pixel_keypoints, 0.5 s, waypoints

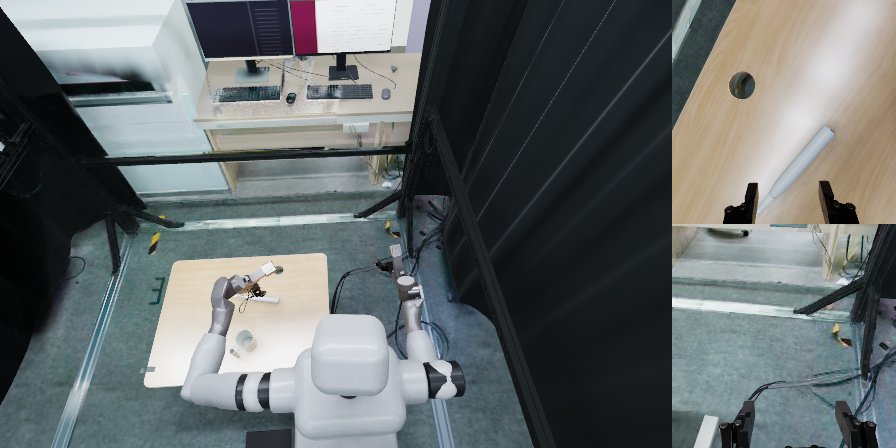R 233 167 1512, -17 -33 93, 98 -15 13, 70. L -330 273 1430, 21 20 96, 55 78 -29, 53. Camera 1499, -1 -56 -83

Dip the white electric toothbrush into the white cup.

L418589533428608526425589528
